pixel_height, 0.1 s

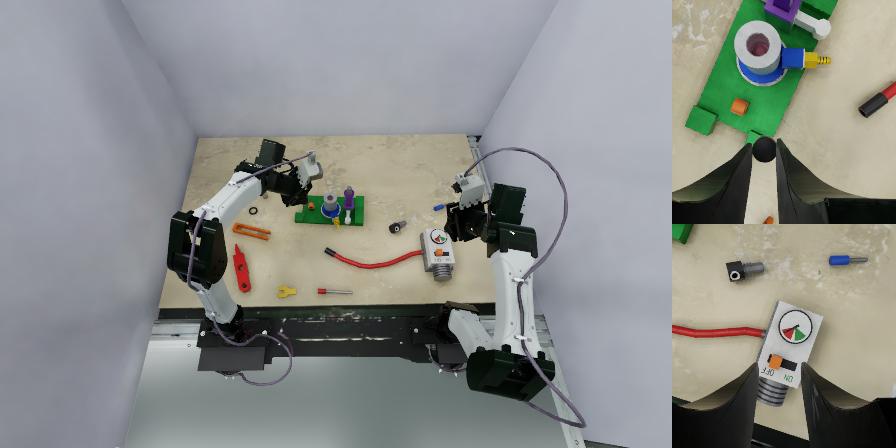R 308 750 407, -25 70 67, 93 -1 36, 31. L -104 826 542, 65 72 25, 34 2 -94, 19. Camera 966, -1 88 48, 100 1 0

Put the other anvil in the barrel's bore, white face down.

R452225216500500500499 L317188157505497496487
